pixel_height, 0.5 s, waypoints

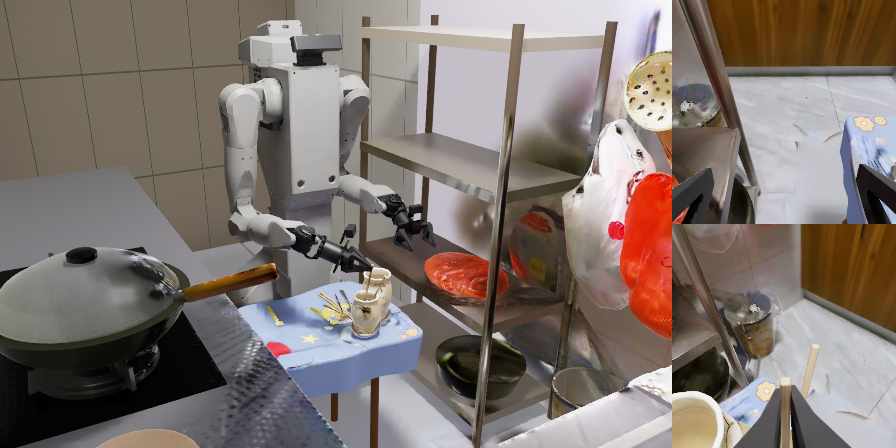R 95 715 1585, 92 33 -21, -25 8 -97, 6. L 286 751 1841, 42 40 -82, -89 1 -45, 89. Camera 938, 0 34 94, 100 0 0

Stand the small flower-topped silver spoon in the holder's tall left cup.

R369268223500500500517 L422246185500500500499
